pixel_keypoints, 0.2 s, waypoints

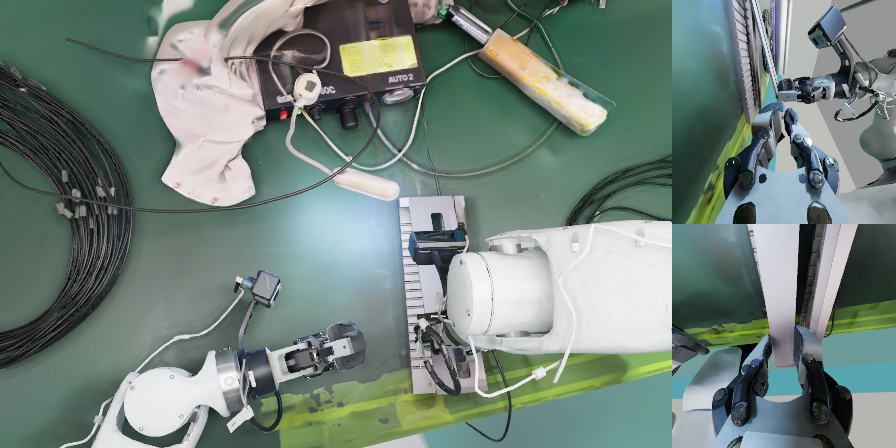R 139 155 777, -10 36 93, 99 -4 12, 28. L 26 151 758, 95 -26 15, 8 -23 -97, 0. Camera 853, 11 -15 -98

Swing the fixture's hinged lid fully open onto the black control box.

R637606472602655472618654467 L438715502
